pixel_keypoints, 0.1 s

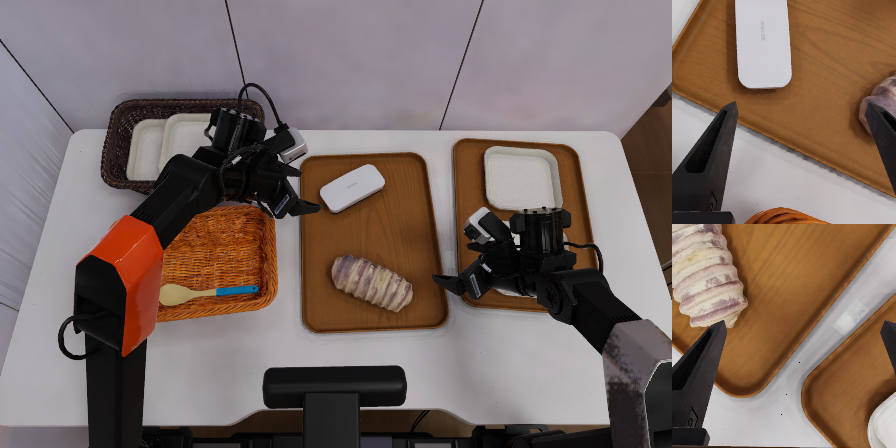R 205 66 829, -53 -6 85, 74 -51 43, 93. L -52 -58 835, 66 6 74, 47 73 -49, 79. Camera 860, 1 -44 -90

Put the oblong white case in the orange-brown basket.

R655571495577593491617527494 L435433530499474530471413528
